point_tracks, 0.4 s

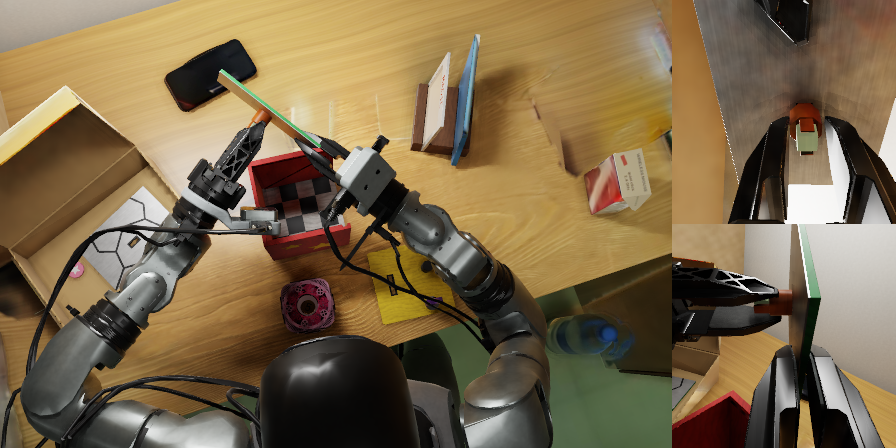R -35 -96 750, -81 -59 6, 59 -81 2, 4. L -91 -109 743, 58 -81 1, -20 -13 97, 17. Camera 942, 0 -19 -98
0: (390.3, 202.1, 0.742)
1: (299.9, 149.5, 0.750)
2: (312.2, 132.8, 0.750)
10: (195.3, 214.4, 0.742)
11: (255.0, 129.1, 0.761)
12: (257.6, 128.9, 0.725)

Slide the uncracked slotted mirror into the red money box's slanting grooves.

0: (390.1, 202.3, 0.742)
1: (300.6, 148.5, 0.750)
2: (310.8, 134.6, 0.750)
10: (197.2, 211.5, 0.742)
11: (257.5, 126.2, 0.752)
12: (259.0, 126.0, 0.733)
